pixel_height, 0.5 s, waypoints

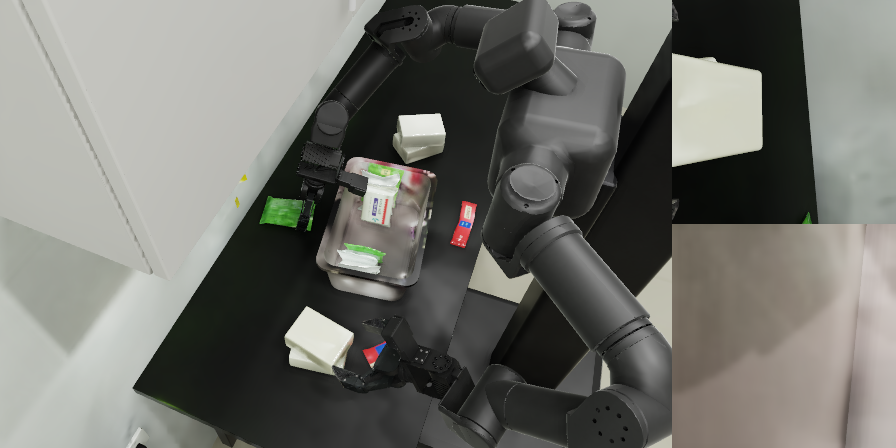R -79 1176 895, -22 97 4, -16 0 -99, 102. L 21 1051 479, -75 47 48, 54 0 84, 108. Camera 1167, 1 80 60, 100 -1 0

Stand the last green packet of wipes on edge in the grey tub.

R303217000500500500480 L343345117500500500499
